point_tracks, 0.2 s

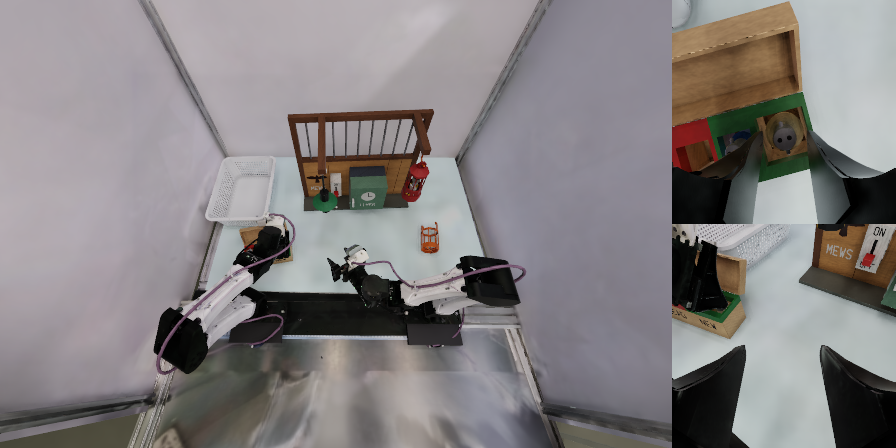R 8 102 831, -55 -71 45, 84 -47 28, 62. L -207 83 967, 7 -31 95, 100 6 -6, 39. Camera 961, -2 -50 -86
0: (359.9, 284.8, 0.777)
1: (327.7, 261.6, 0.820)
2: (348.6, 248.9, 0.843)
10: (272.1, 259.5, 0.853)
11: (289.4, 246.2, 0.966)
12: (274.3, 245.2, 0.969)

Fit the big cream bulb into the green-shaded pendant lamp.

0: (359.9, 284.8, 0.777)
1: (327.7, 261.6, 0.819)
2: (348.7, 248.8, 0.843)
10: (272.0, 259.5, 0.853)
11: (284.4, 245.9, 0.967)
12: (279.2, 245.5, 0.968)
